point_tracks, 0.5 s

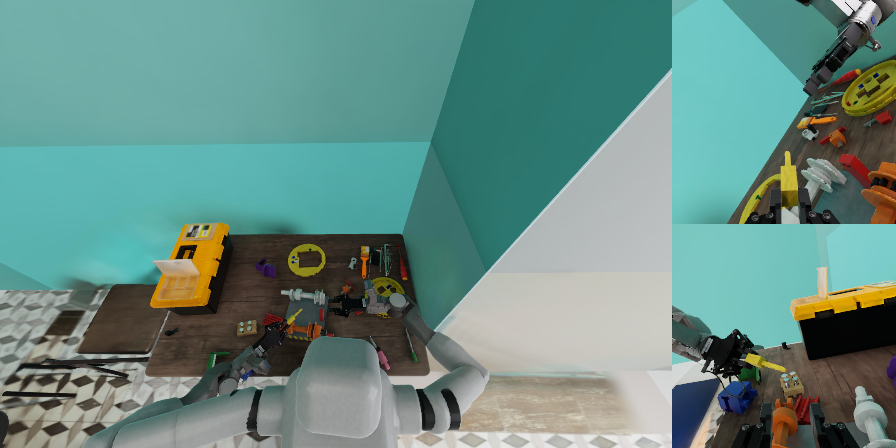R -19 324 1006, -100 1 -3, -3 -63 78, 31. L -192 384 971, 71 -55 45, 53 83 18, 13. Camera 1192, -1 -64 -77
0: (361.4, 305.0, 1.009)
1: (331.4, 311.3, 0.986)
2: (331.3, 299.9, 1.025)
10: (259.7, 348.1, 0.917)
11: (288.4, 327.4, 0.974)
12: (283.5, 320.8, 0.968)

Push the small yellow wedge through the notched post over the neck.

0: (361.4, 305.0, 1.009)
1: (331.4, 311.3, 0.985)
2: (331.2, 299.9, 1.025)
10: (261.5, 366.4, 0.921)
11: (283.3, 337.0, 0.982)
12: (279.1, 334.1, 0.980)
